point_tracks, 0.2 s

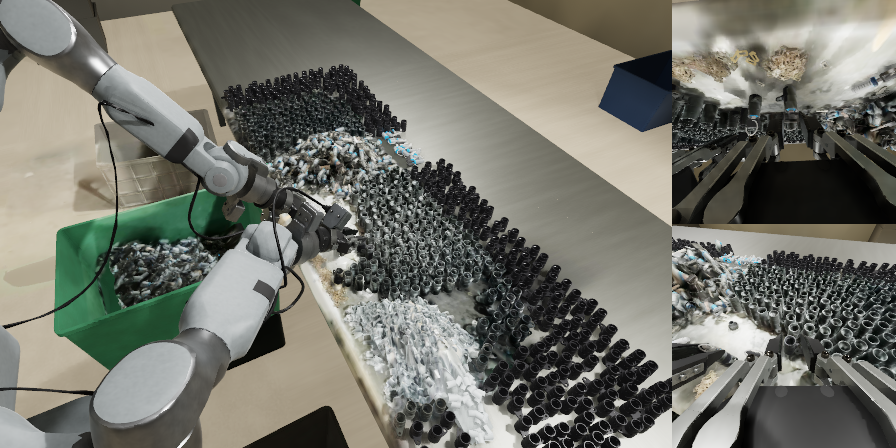R 54 28 954, 59 -1 81, 70 51 -50, 27. L -33 -15 1010, 65 28 70, -41 -65 64, 21. Camera 765, 0 -70 -72
0: (327.9, 238.2, 0.857)
1: (351.8, 230.7, 0.966)
2: (366.5, 241.3, 0.942)
10: (286.7, 202.4, 0.925)
11: (319.4, 212.6, 1.023)
12: (325.9, 223.2, 0.997)

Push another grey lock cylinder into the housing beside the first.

0: (329.7, 242.3, 0.873)
1: (353.0, 234.6, 0.982)
2: (367.3, 245.0, 0.958)
10: (286.5, 202.8, 0.926)
11: (318.1, 211.1, 1.028)
12: (326.8, 225.5, 0.993)
